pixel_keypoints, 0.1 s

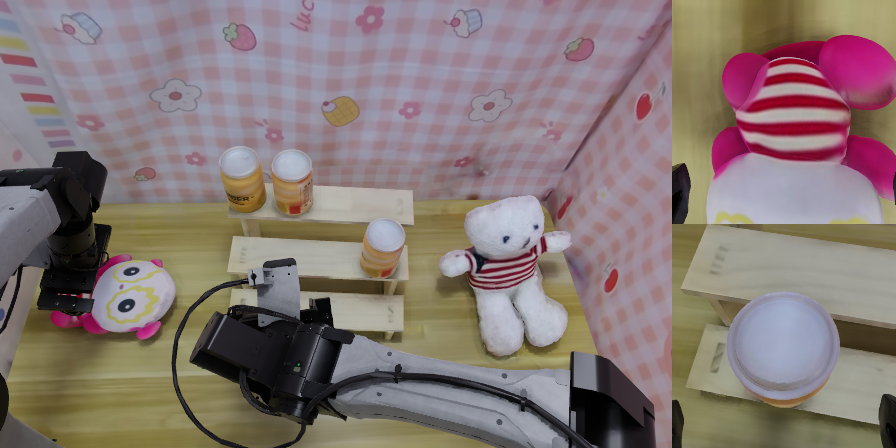R -84 128 633, -17 -22 96, 98 -14 14, 94. L -410 94 694, -36 54 77, -8 -83 55, 98. Camera 758, 4 -54 -84

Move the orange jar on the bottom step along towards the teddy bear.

R448674559406631550481610548 L239532500256540500238639500
